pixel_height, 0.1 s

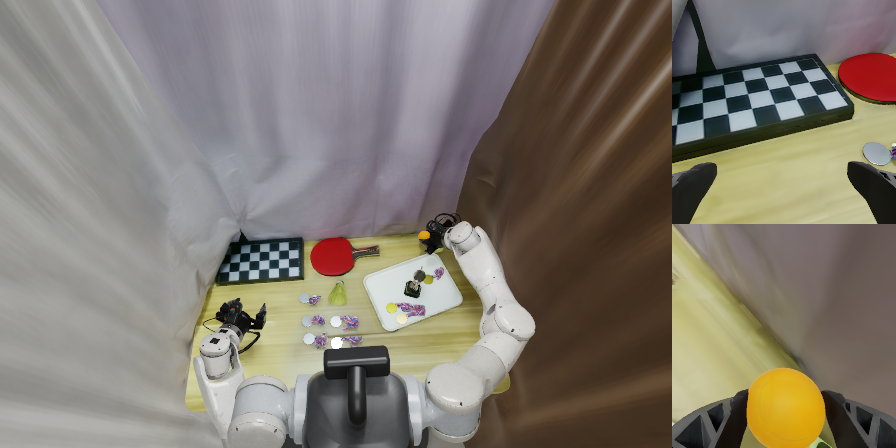R 328 1234 740, -34 78 53, 60 -25 76, 43. L -286 1167 449, 18 57 80, 98 0 -22, 82. Camera 1319, -1 84 54, 100 1 0

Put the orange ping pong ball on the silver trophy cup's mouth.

R426237096500500502493 L250305151500500500501
